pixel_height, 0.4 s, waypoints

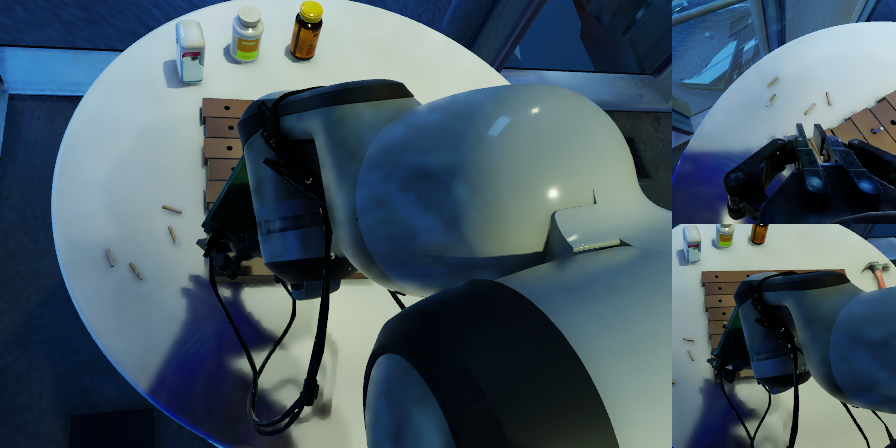R -8 759 395, -59 78 22, 36 0 93, 18. Camera 850, 19 85 49, 98 -21 0

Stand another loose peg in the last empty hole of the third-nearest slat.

R164269060509529515500
